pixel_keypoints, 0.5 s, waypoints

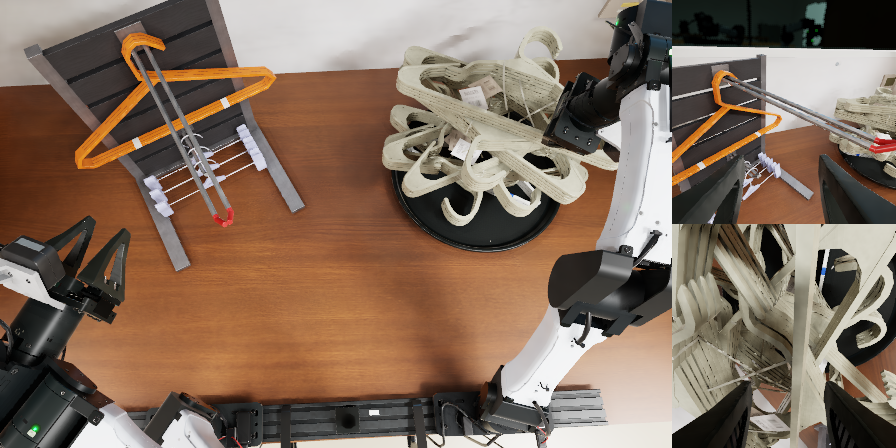R 350 -152 741, -6 5 100, -43 90 -8, 46. L -271 11 542, 35 -85 39, 94 29 -20, 47. Camera 900, -1 -36 -93

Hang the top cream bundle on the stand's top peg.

R751332538715342532702392531 L209658500292526501248503499
